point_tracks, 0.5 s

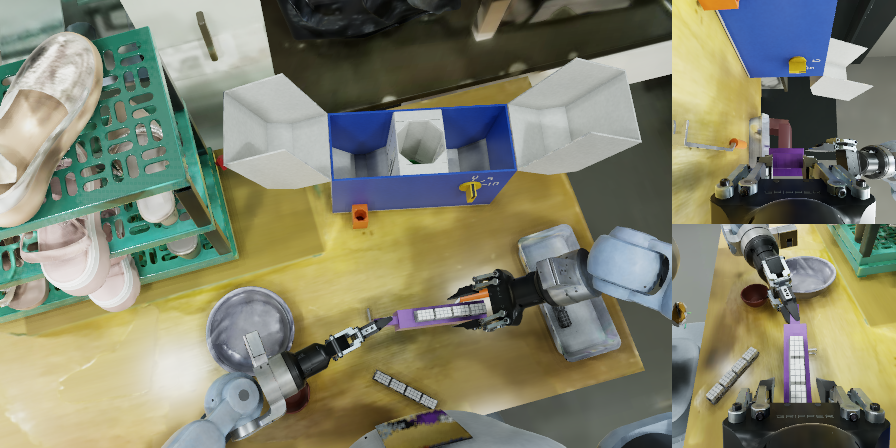R 206 152 1016, -67 33 66, -14 -93 33, 46. L 87 173 1045, 88 -42 22, 10 -29 -95, 30. Camera 1178, 0 -27 -96
0: (515.7, 294.6, 0.937)
1: (459.0, 331.0, 1.006)
2: (451.2, 293.5, 1.027)
10: (325.3, 352.9, 1.018)
11: (387.6, 319.6, 1.021)
12: (382.5, 323.3, 1.068)

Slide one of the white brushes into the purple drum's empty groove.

0: (548.5, 281.7, 0.890)
1: (486.2, 319.9, 0.959)
2: (477.7, 280.4, 0.980)
10: (318.5, 355.9, 0.996)
11: (380.6, 324.2, 1.019)
12: (376.9, 323.4, 1.039)
